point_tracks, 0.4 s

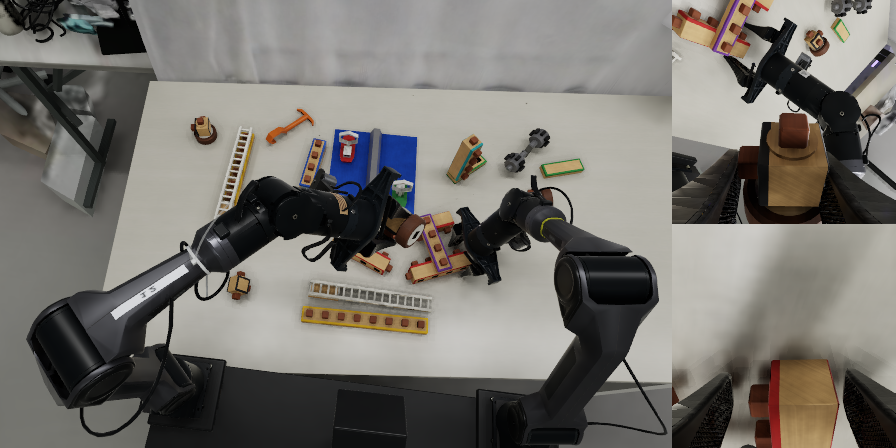R 267 73 989, -26 45 86, 29 88 -37, 63. L 89 2 701, 71 11 70, 45 -83 -33, 43. Camera 950, 2 -39 -92
0: (492.3, 234.0, 0.886)
1: (454.0, 240.7, 1.004)
2: (469.2, 276.1, 0.974)
10: (338.7, 216.0, 0.618)
11: (405.1, 208.1, 0.691)
12: (384.5, 242.4, 0.712)

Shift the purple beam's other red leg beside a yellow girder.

0: (491.9, 234.9, 0.886)
1: (458.3, 253.6, 0.993)
2: (462.9, 264.2, 0.984)
10: (338.7, 216.0, 0.618)
11: (397.9, 220.1, 0.698)
12: (391.3, 231.0, 0.705)
